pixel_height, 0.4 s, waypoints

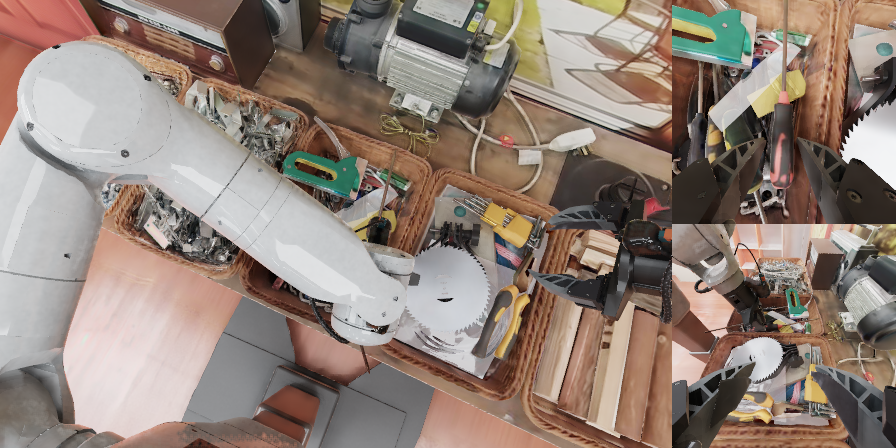R 286 559 131, -68 67 30, 41 0 91, 71. L 56 718 150, 7 94 33, 97 1 -24, 38. Camera 779, 0 96 29, 100 0 0

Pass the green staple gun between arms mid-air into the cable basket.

R549250220500500500501 L361251124502520496506
